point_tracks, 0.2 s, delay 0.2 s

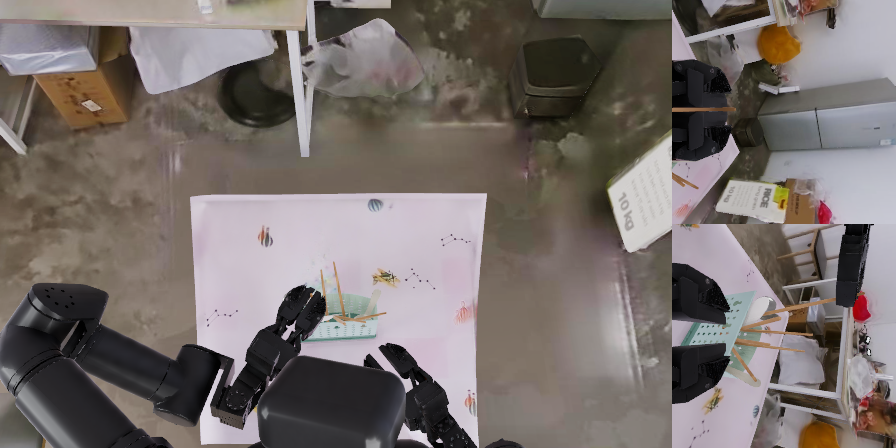R 85 266 1141, -53 -54 65, 82 -51 25, 21. L -46 137 1071, 48 -69 54, 86 49 -15, 4. Camera 1359, -1 -44 -90
0: (415.0, 399.6, 1.063)
1: (369.6, 361.5, 1.136)
2: (386.1, 349.7, 1.146)
10: (277.6, 347.4, 1.007)
11: (317.0, 299.4, 1.069)
12: (306.4, 293.1, 1.073)

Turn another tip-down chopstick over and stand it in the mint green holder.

0: (415.0, 399.5, 1.063)
1: (369.5, 361.5, 1.136)
2: (386.2, 349.5, 1.146)
10: (279.9, 350.2, 1.062)
11: (316.2, 303.8, 1.125)
12: (307.6, 298.8, 1.128)
